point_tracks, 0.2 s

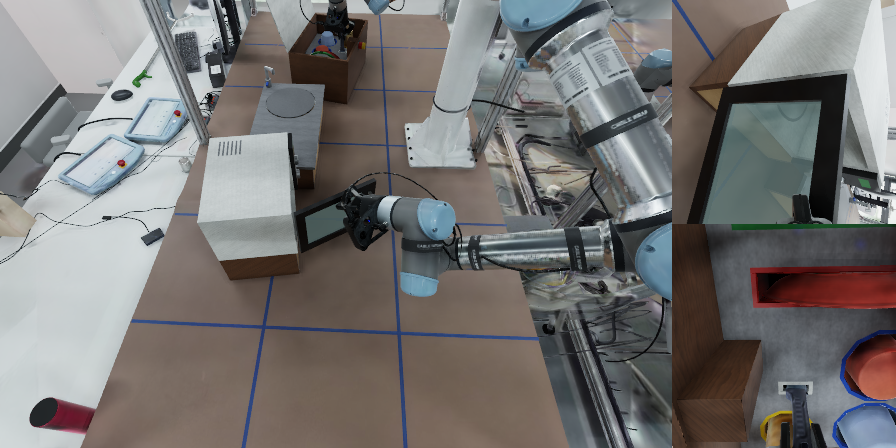R 28 -874 1612, 12 24 96, -96 -22 17, 20. L 14 -48 907, -59 -13 80, -42 -79 -44, 0. Camera 1014, 0 -58 -82
0: (339.3, 15.4, 1.496)
1: (346.2, 37.0, 1.609)
2: (338.0, 35.9, 1.615)
10: (372.2, 210.4, 0.812)
11: (339.8, 202.7, 0.903)
12: (342.9, 209.0, 0.911)

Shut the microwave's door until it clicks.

0: (339.3, 16.1, 1.497)
1: (347.6, 37.8, 1.609)
2: (336.3, 36.3, 1.618)
10: (354.2, 188.6, 0.850)
11: (323.7, 184.3, 0.940)
12: (327.0, 190.3, 0.949)
